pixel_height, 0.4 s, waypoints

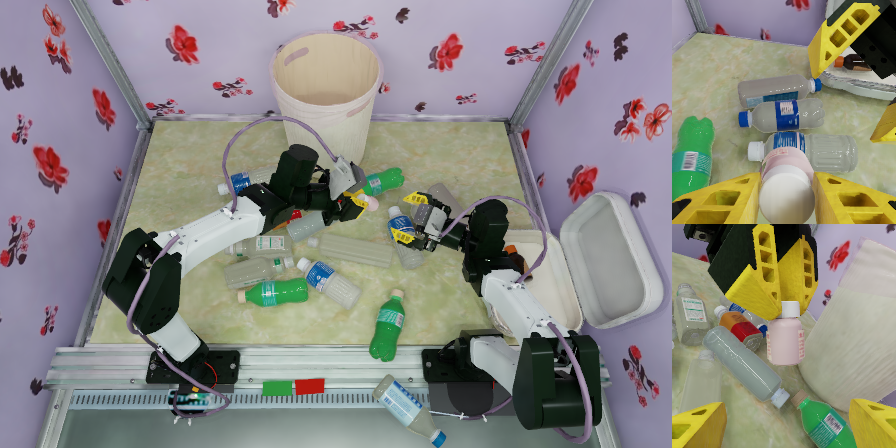R 153 746 443, -86 16 49, 37 -46 80, 62. L 61 730 474, 88 42 23, 25 1 -97, 25. Camera 946, 1 87 49, 100 -1 0

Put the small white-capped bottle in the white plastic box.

R384206196502504500493 L361199216500500500475
